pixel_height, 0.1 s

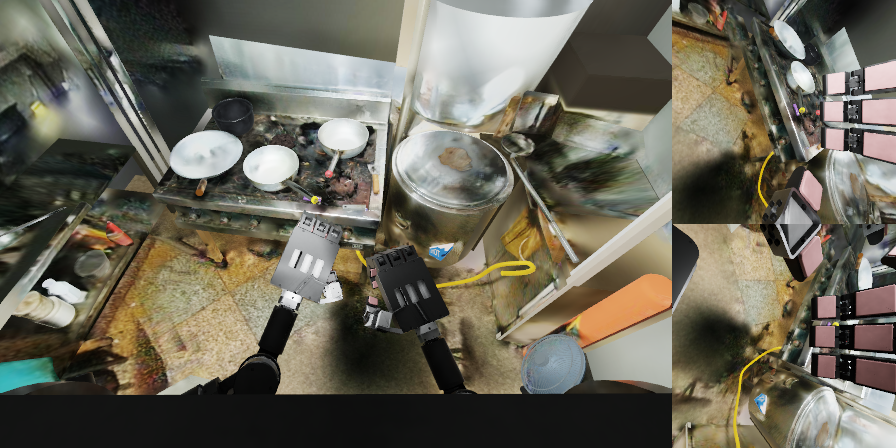R 88 736 339, -90 28 33, 38 15 91, 38, tips -24 92 160, -33 129 158, -38 152 135, -35 170 109. L -38 702 415, 78 48 40, 38 14 -92, 50, tips -24 -98 158, -28 -147 162, -34 -171 140, -33 -188 111. Base. Camera 1080, -1 81 59, 100 1 0

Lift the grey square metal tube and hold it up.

R373292330500500500499t500500500i500500500m500499499r500500500 L323259363500500500499t500500500i500499500m500500500r500501500 B500500500
